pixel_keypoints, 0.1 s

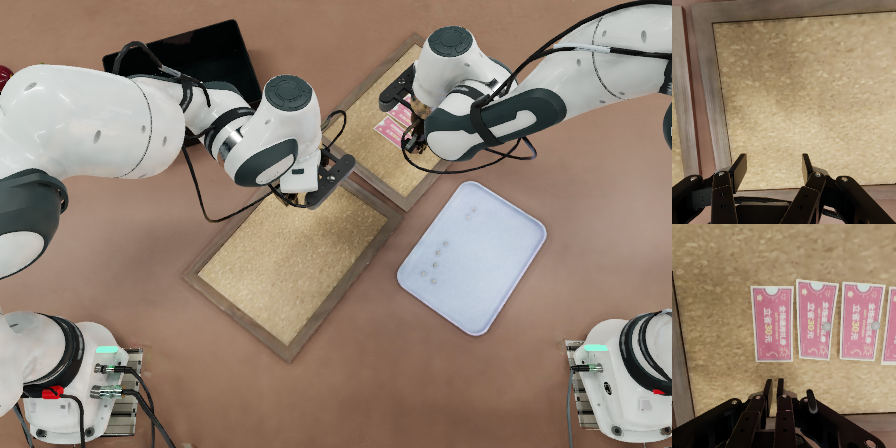R 191 -174 1131, 2 33 94, 69 -69 23, 10. L -66 -74 1062, 1 34 94, -66 71 -25, 65. Camera 1038, -1 -34 -94

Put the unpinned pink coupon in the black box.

R589345511578393510584383509 L465410500454471499483427501
